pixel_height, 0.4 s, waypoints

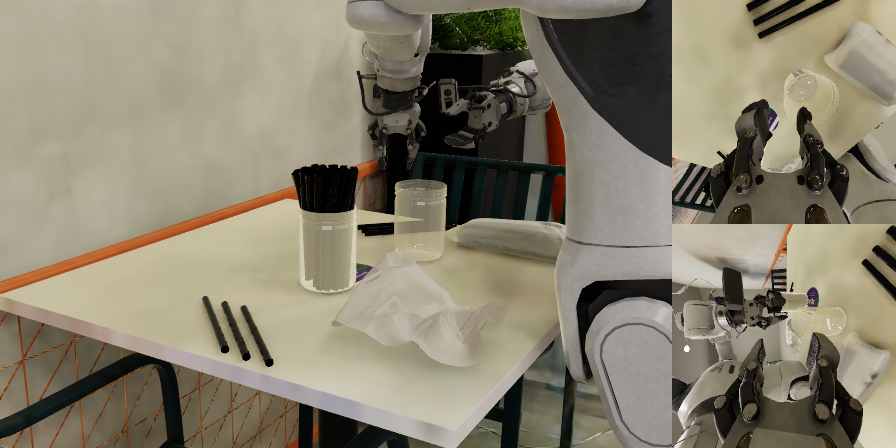R 226 230 1557, -78 27 -56, 14 95 26, 60. L 111 272 1427, 2 96 28, 100 1 -8, 36. Camera 447, 0 26 96, 100 0 0

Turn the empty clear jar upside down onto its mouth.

R451129218 L395193119499500500501
